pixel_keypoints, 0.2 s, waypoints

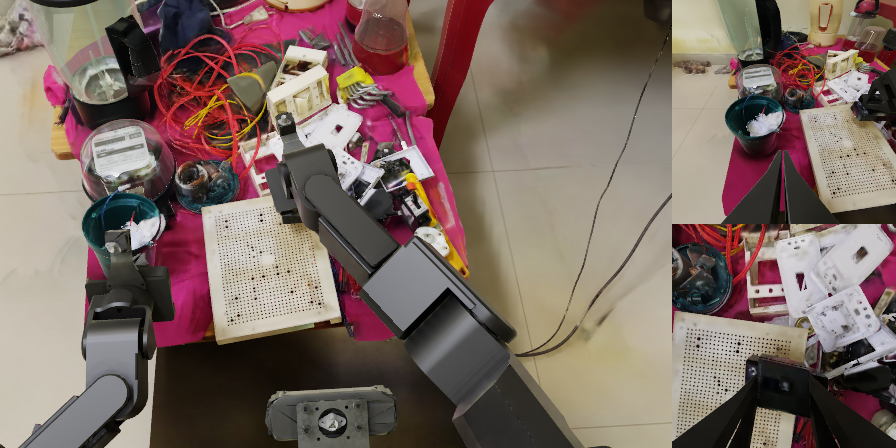R -56 -47 1225, -11 16 98, 95 -28 15, 43. L -261 51 1046, -5 -52 85, 100 -5 3, 2. Camera 1094, 0 -57 -83

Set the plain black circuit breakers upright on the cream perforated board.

R456454527451482527464479521 L291639500316556500297558500
